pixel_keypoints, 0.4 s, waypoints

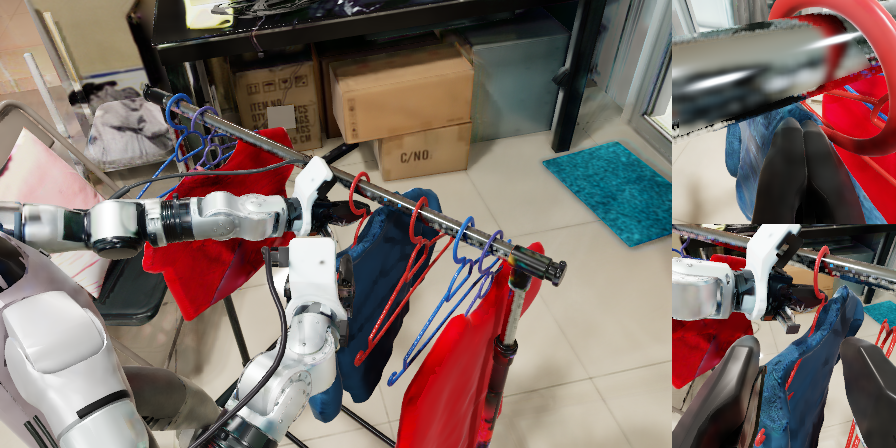R -14 49 719, 10 -50 86, 99 0 -11, 41. L 39 -23 887, 91 -8 41, 37 61 -70, 0. Camera 735, -7 -73 -68

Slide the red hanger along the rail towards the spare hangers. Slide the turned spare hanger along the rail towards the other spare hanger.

R482641481455551480506544489 L453486498527483497522471497
